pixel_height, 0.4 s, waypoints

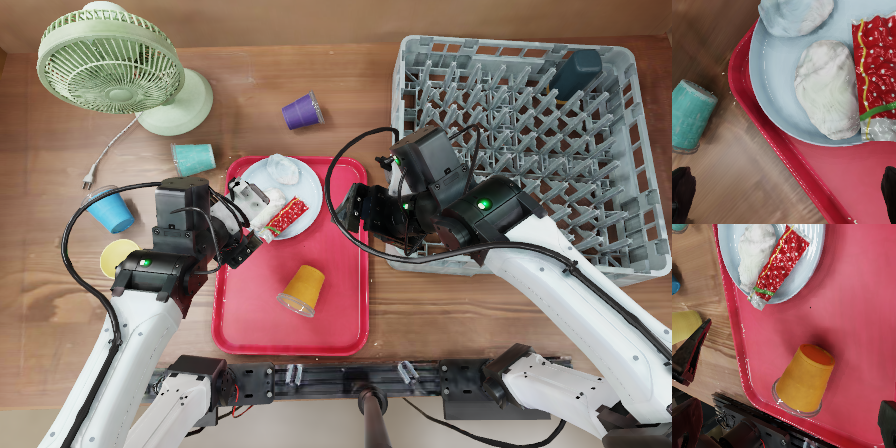R 32 584 180, -59 80 13, 79 60 -11, 84. L -192 643 216, 6 81 58, 68 40 -61, 93. Camera 783, -1 96 30, 100 1 0

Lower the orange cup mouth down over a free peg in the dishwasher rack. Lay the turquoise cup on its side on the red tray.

R319249155445509485500 L195170138483533542501
